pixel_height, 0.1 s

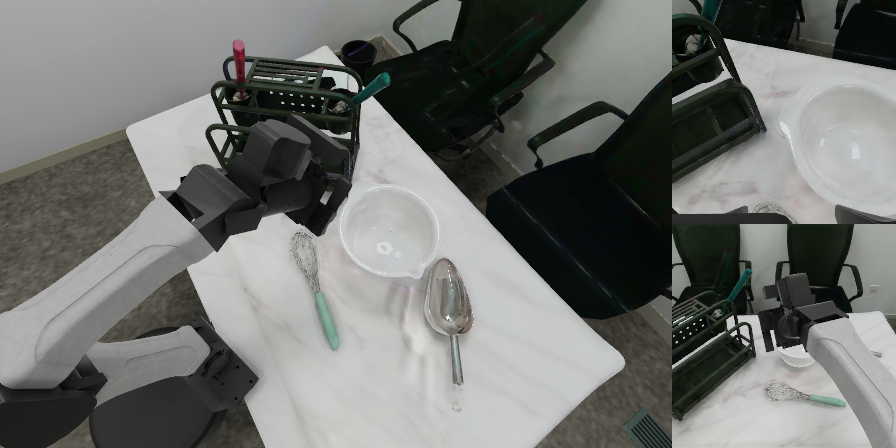R -35 497 283, 48 69 54, 75 1 -67, 74. Camera 724, 0 90 44, 100 0 0

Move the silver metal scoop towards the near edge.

R321210225497498500500
